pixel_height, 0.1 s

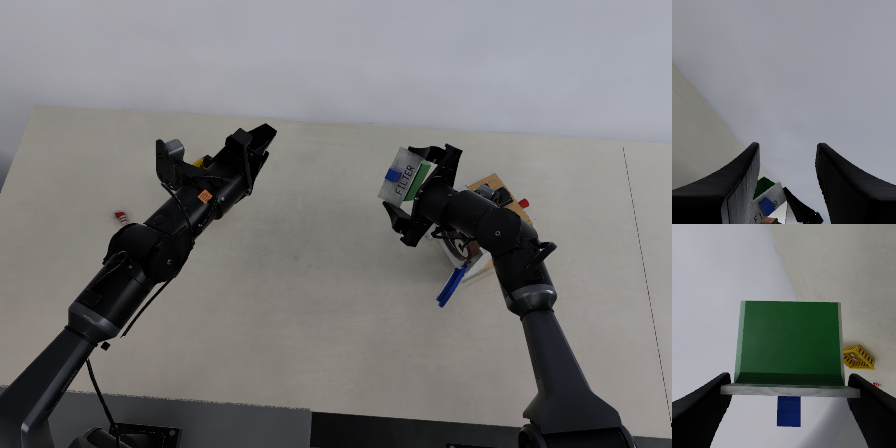R 116 690 368, -46 54 71, -38 60 -70, 92. L -104 585 369, 48 27 84, 32 -94 12, 42. Camera 966, 0 92 39, 100 0 0

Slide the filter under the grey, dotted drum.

R365214237482486507459 L277188308456501489499
